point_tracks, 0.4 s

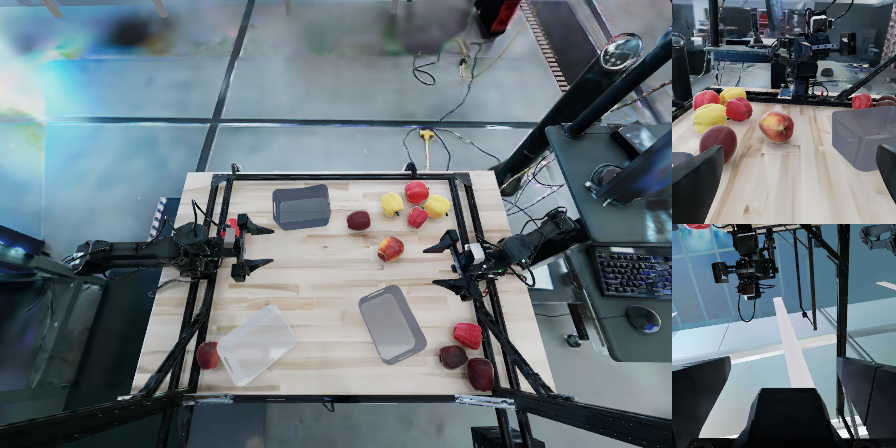R 247 109 730, -99 5 -13, 11 84 -52, 80. L -184 60 781, 100 -3 9, 7 89 -46, 80. Camera 932, -1 -42 -91
0: (474.5, 262.8, 0.746)
1: (426.1, 248.8, 0.756)
2: (437.4, 284.6, 0.704)
10: (224.9, 247.6, 0.771)
11: (268.8, 263.0, 0.758)
12: (270.2, 229.6, 0.804)

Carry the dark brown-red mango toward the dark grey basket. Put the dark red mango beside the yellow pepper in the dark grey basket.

0: (484.0, 277.9, 0.708)
1: (429.7, 280.2, 0.751)
2: (449.7, 315.5, 0.689)
10: (256.8, 229.6, 0.764)
11: (300.5, 248.3, 0.795)
12: (298.2, 216.2, 0.834)
